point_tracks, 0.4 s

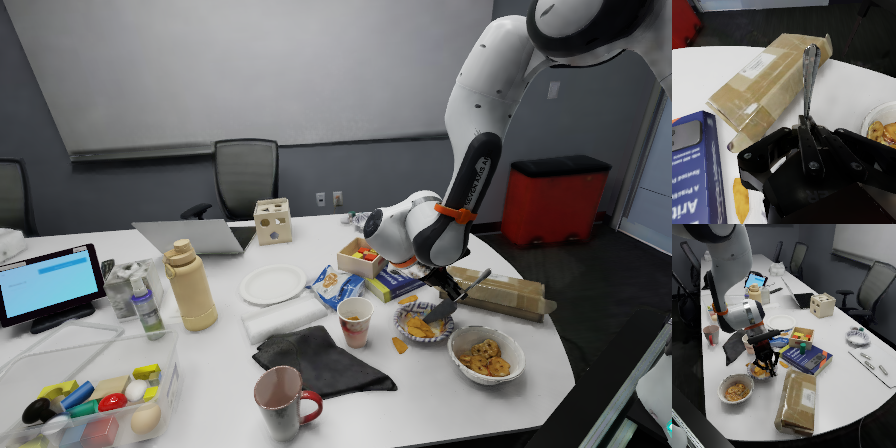R 326 180 847, 73 53 44, 16 49 -86, 7. Camera 630, -7 -90 -42
0: (434.0, 272.2, 0.794)
1: (459.3, 290.3, 0.858)
2: (464.3, 297.1, 0.835)

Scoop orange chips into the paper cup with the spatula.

0: (437.7, 271.7, 0.788)
1: (462.1, 292.1, 0.850)
2: (466.0, 297.3, 0.833)
